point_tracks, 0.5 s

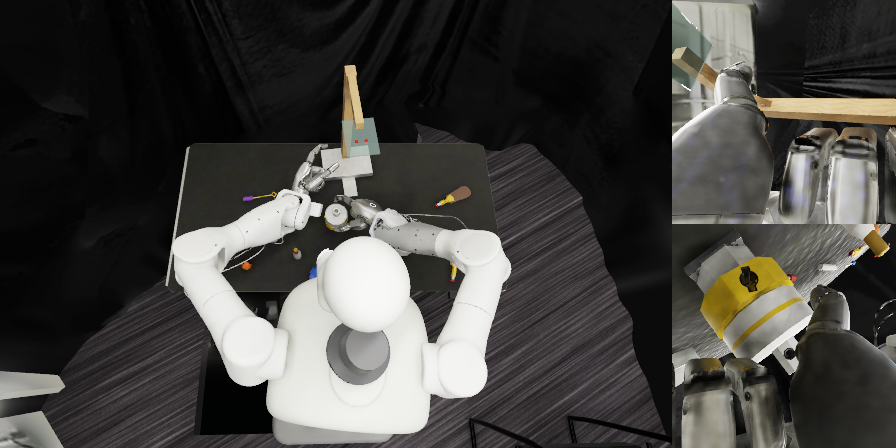R 11 -25 1285, -71 26 66, 3 94 -35, 90, tips -55 -51 201, -54 -158 200, -17 -80 100, 3 -81 93, 21 -87 83. L -10 -202 1148, 90 -43 -5, -28 -67 69, 95, tips -49 52 199, -52 164 197, -13 80 100, 8 81 93, 26 87 83. Camera 1275, 1 -35 -94
0: (364.8, 206.8, 1.206)
1: (338.6, 202.5, 1.304)
2: (339.5, 231.6, 1.265)
3: (-0.055, -0.051, 0.201)
4: (-0.054, -0.158, 0.200)
5: (-0.017, -0.080, 0.100)
6: (0.003, -0.081, 0.093)
7: (0.021, -0.087, 0.083)
10: (299.0, 176.6, 1.155)
11: (328.2, 150.4, 1.188)
12: (338.2, 170.2, 1.109)
13: (-0.049, 0.052, 0.199)
14: (-0.052, 0.164, 0.197)
15: (-0.013, 0.080, 0.100)
16: (0.008, 0.081, 0.093)
17: (0.026, 0.087, 0.083)

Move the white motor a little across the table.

0: (364.5, 207.2, 1.208)
1: (338.4, 210.2, 1.296)
2: (338.9, 224.2, 1.277)
3: (-0.052, -0.058, 0.203)
4: (-0.050, -0.149, 0.201)
